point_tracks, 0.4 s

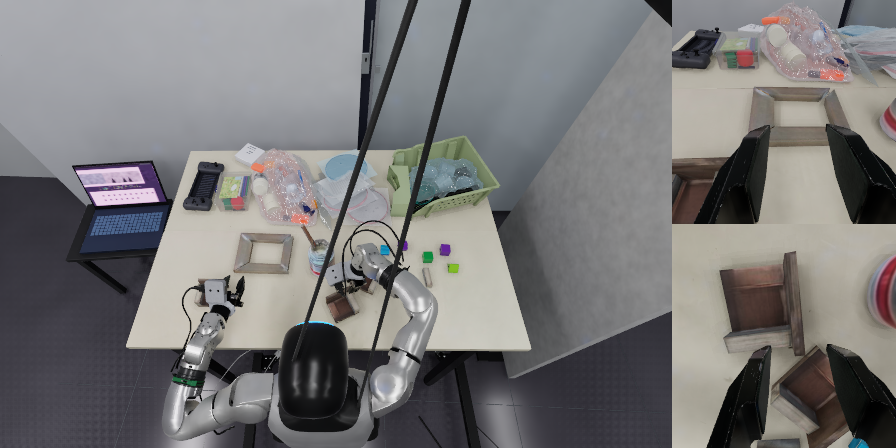R 35 180 1019, -26 59 77, -35 -80 49, 39. L -281 154 967, 13 -65 75, 99 2 -14, 37. Camera 1034, -1 -55 -84
0: (360.8, 264.9, 0.927)
1: (351.5, 294.1, 1.005)
2: (344.1, 276.3, 1.034)
10: (218.9, 315.6, 0.877)
11: (244.9, 279.7, 0.963)
12: (225.5, 278.7, 0.971)

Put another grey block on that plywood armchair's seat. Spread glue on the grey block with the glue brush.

0: (378.8, 272.1, 0.926)
1: (358.9, 295.3, 1.009)
2: (356.6, 275.4, 1.035)
10: (234.3, 309.7, 0.880)
11: (260.4, 274.9, 0.965)
12: (240.9, 273.9, 0.976)
